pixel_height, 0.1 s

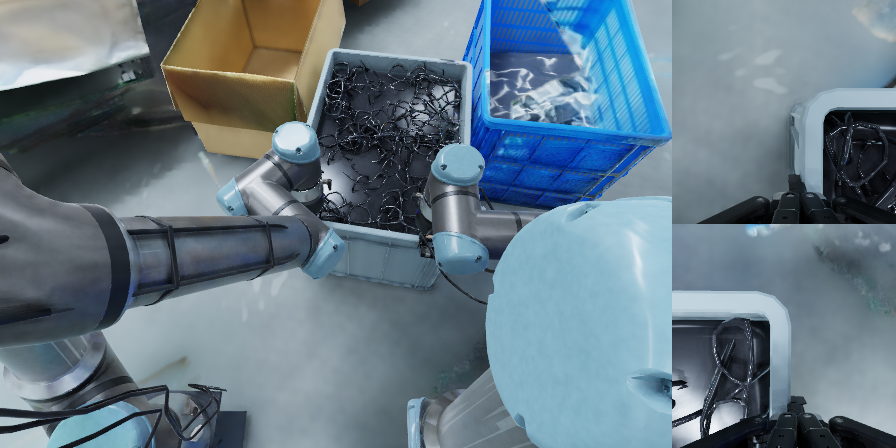R 176 773 338, -1 100 0, -18 0 -98, 0. L -83 774 388, 0 100 -1, 18 1 98, 0. Camera 1126, -3 89 45, 100 3 0

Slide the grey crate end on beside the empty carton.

R424241354500500500500 L313223352501500500500
